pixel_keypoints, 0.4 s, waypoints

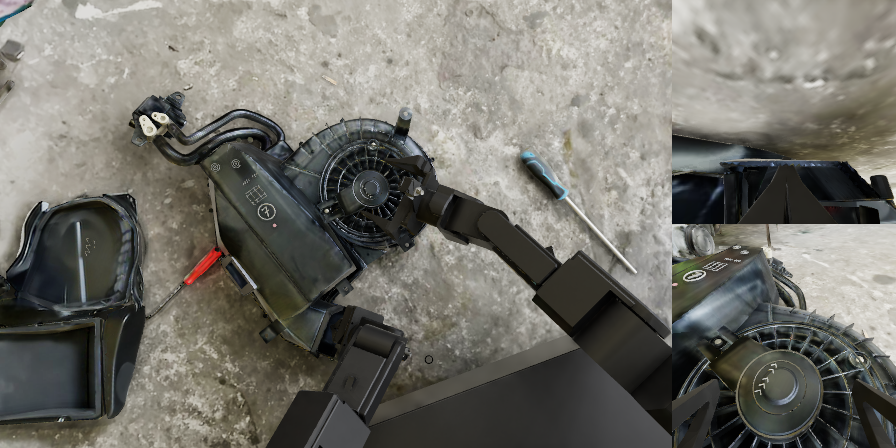R 76 -63 1341, -83 -34 43, 43 -89 12, 99. L 0 194 1410, -49 -8 87, -34 93 -10, 0. Camera 1465, 0 -12 -99

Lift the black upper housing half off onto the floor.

R596480504521495504551400504 L534677502497664501501649501
